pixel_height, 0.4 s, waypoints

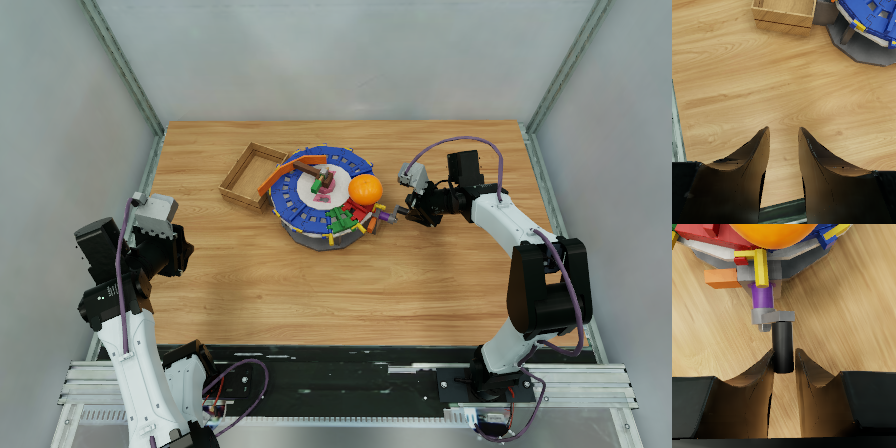R 169 843 517, -66 66 36, 43 -6 90, 17. L -325 723 372, 20 54 82, 97 1 -25, 26. Camera 941, -2 86 50, 100 2 0

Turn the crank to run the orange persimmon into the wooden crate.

R413211091500499500483 L183246218500500500501
